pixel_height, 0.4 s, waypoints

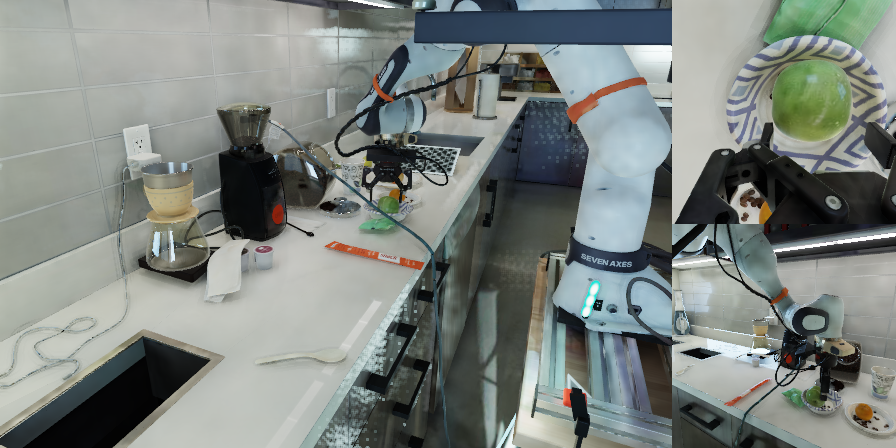R 147 441 1318, -1 100 2, -99 -1 12, 83. Camera 491, 0 36 93, 100 0 0

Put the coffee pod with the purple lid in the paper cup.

R377175149521437512499
